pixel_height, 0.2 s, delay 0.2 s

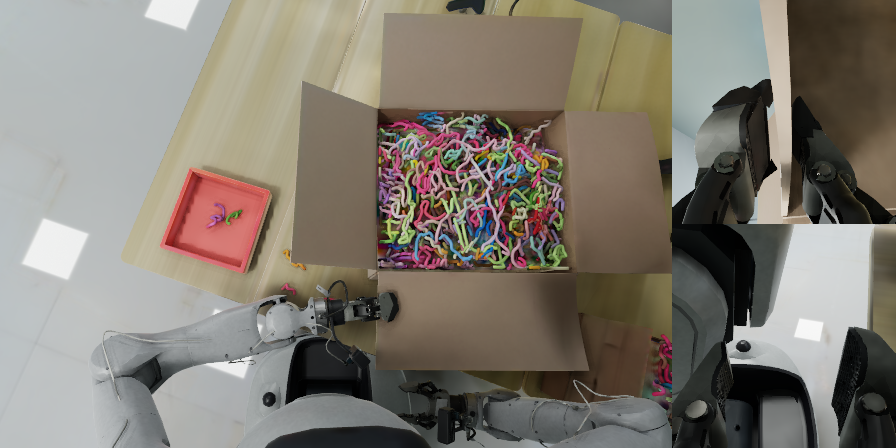R 168 1032 -259, -99 9 9, 9 0 100, 61. L 136 915 -25, 99 6 12, -6 100 1, 7. Camera 1123, 1 99 17, 100 -1 0

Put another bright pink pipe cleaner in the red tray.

R401401091500500500502 L392309190504500499493
